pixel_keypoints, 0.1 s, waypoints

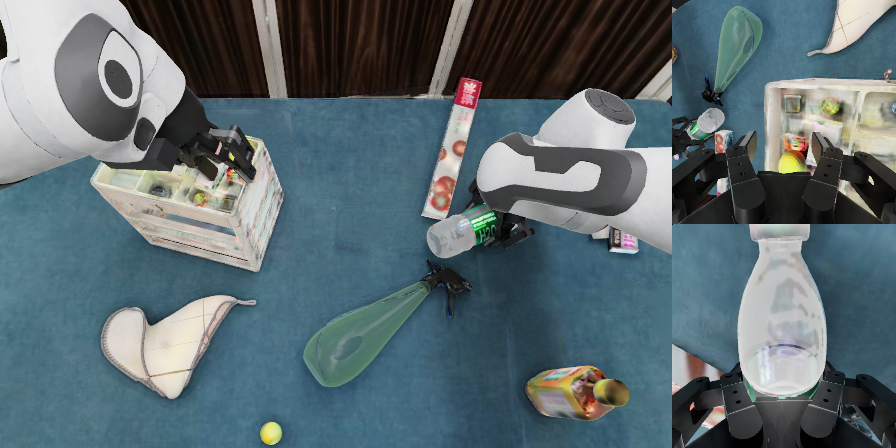R 265 1 897, -24 46 86, 41 85 -34, 59. L -149 -72 676, 35 43 83, -90 -8 42, 56. Camera 860, 0 -37 -93

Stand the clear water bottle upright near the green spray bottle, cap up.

R686448476642486471654514486 L334337479367417481409421486
